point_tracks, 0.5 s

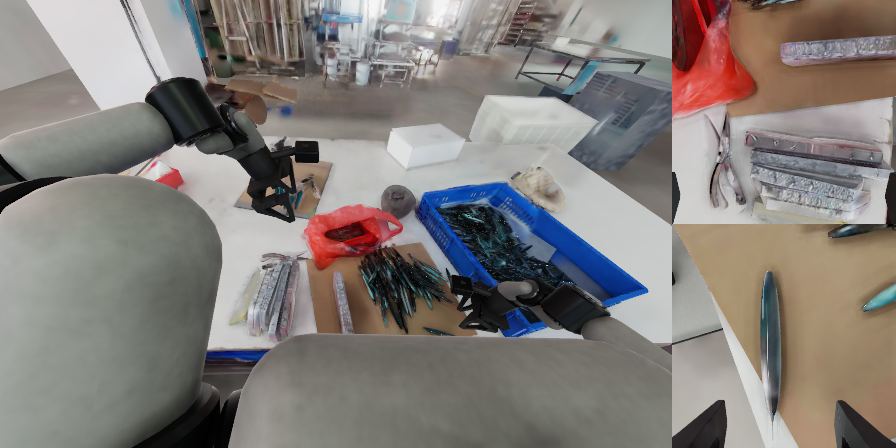R 330 242 583, -39 64 67, 29 -60 74, 47. L -97 -45 480, 38 61 69, 9 72 -68, 89. Base. Camera 676, 4 -69 -72
0: (504.1, 297.7, 0.503)
1: (464.8, 329.3, 0.558)
2: (461.5, 305.8, 0.608)
10: (255.1, 157.1, 0.397)
11: (289.4, 221.0, 0.443)
12: (291.8, 187.3, 0.518)
base: (0.000, 0.000, 0.000)

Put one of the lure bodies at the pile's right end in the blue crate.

0: (498.0, 299.3, 0.517)
1: (461.3, 331.0, 0.571)
2: (457.5, 307.3, 0.622)
10: (255.2, 157.1, 0.397)
11: (289.3, 221.1, 0.443)
12: (291.9, 187.3, 0.518)
